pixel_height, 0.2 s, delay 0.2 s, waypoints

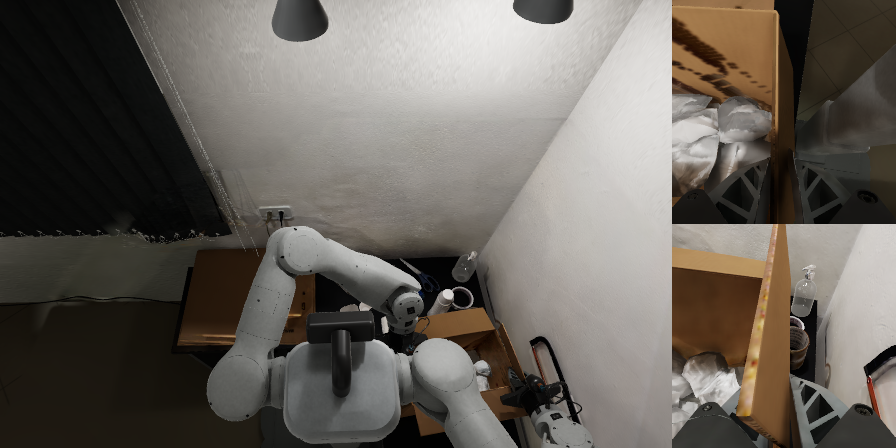R 460 1107 223, -8 62 78, 98 -10 18, 6. L 154 1119 229, 3 88 -47, -98 -6 -18, 11. Camera 1421, -2 84 54, 100 3 0

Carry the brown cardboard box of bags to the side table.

R511368313501500500494 L400367299500500501494
